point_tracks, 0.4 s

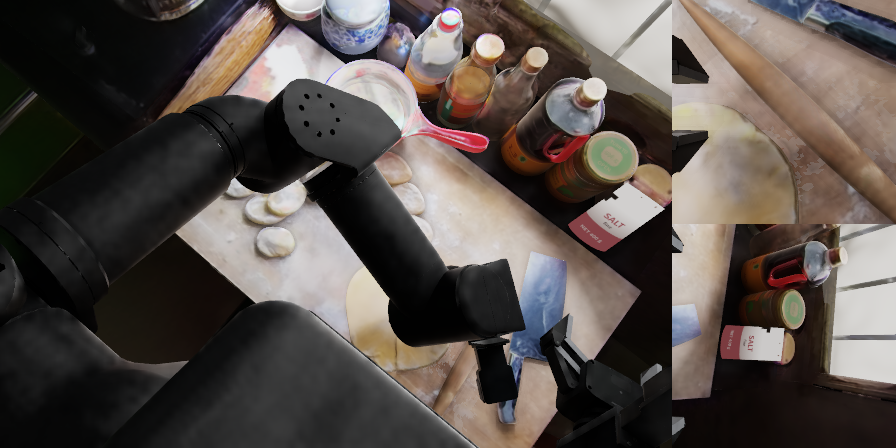R 331 137 618, 42 -58 70, 86 49 -11, 107. L 202 141 840, 7 19 98, -98 21 3, 37. Camera 898, 0 -20 -98
0: (603.2, 419.7, 0.534)
1: (560.5, 309.7, 0.625)
2: (656.4, 363.4, 0.611)
10: (471.8, 306.9, 0.723)
11: (441.0, 312.6, 0.841)
12: (474.6, 305.7, 0.839)

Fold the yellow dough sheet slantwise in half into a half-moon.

10: (468.6, 308.2, 0.732)
11: (438.4, 313.9, 0.850)
12: (471.6, 307.1, 0.849)
